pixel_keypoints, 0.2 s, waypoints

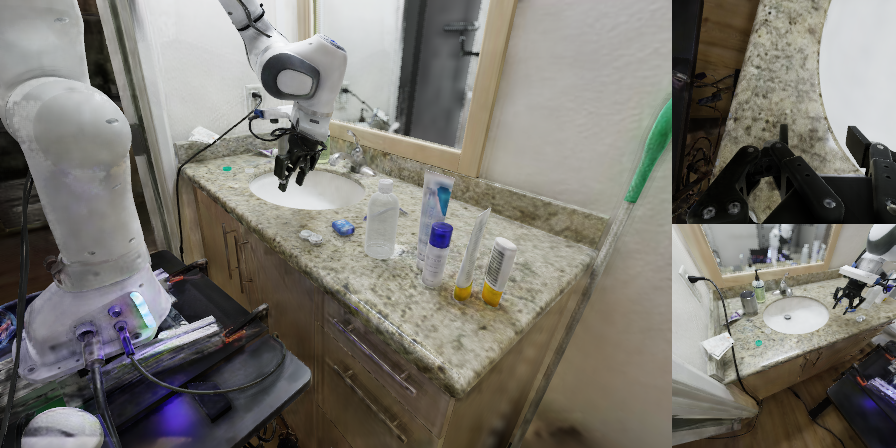R -116 -101 864, -32 75 58, 59 -32 74, 59. Camera 380, 2 -89 -45

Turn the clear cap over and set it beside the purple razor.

R461375556435436551457425555
